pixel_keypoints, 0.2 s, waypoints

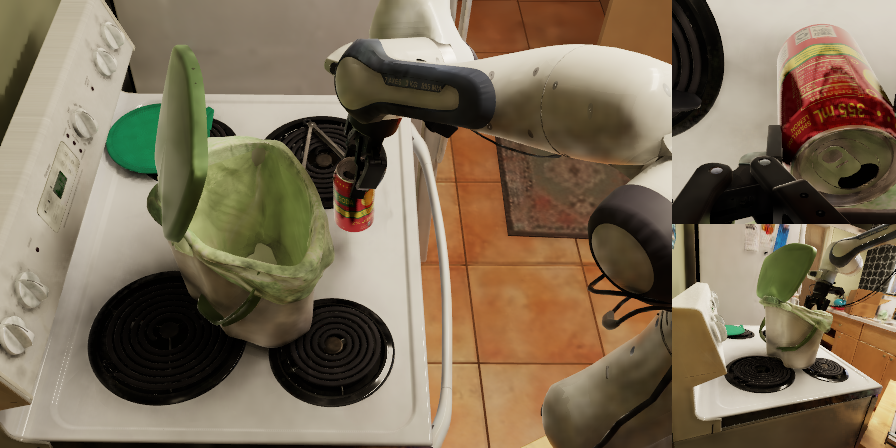R 28 -71 1245, -22 67 71, 16 75 -65, 65. Camera 1054, 0 -65 -76

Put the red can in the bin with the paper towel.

R536290458511358461520413461
